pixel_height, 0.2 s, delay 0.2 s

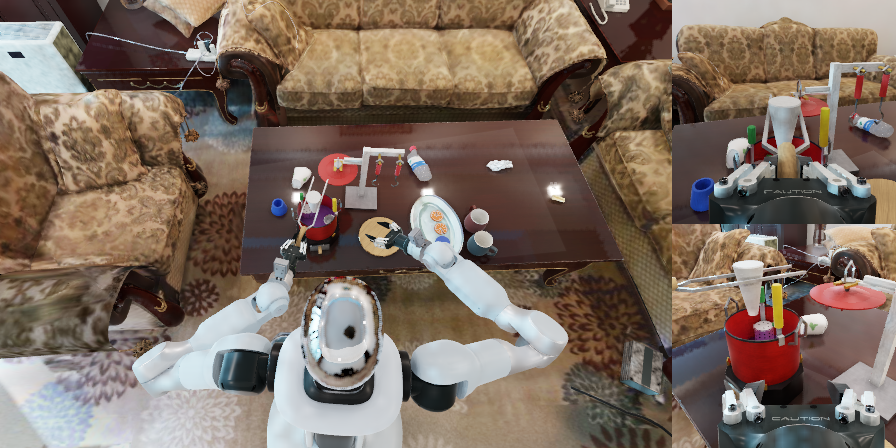R 149 1175 628, -64 47 60, 68 0 73, 70. L -112 1115 581, 23 30 92, 97 0 -24, 20. Camera 1405, 1 87 48, 100 -1 0

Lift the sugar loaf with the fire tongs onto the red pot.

R373229230500500500501 L305238232499500500480
